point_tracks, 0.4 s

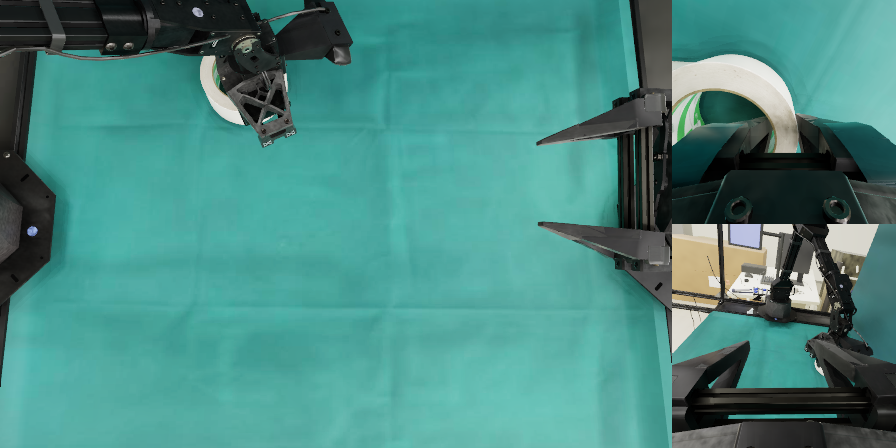R 187 -35 505, -100 0 -2, 0 -100 4, 65. L -102 -155 787, -1 20 98, 42 89 -18, 19. Camera 773, 2 -20 -98
0: (694.0, 183.0, 0.507)
1: (555.3, 232.5, 0.503)
2: (554.1, 133.2, 0.506)
10: (247.2, 65.8, 0.670)
11: (265.5, 119.7, 0.784)
12: (253.9, 94.8, 0.791)

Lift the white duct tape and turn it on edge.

0: (694.0, 183.0, 0.507)
1: (555.4, 232.5, 0.503)
2: (554.1, 133.2, 0.506)
10: (221.4, 63.2, 0.606)
11: (262.6, 105.6, 0.722)
12: (256.9, 91.3, 0.725)
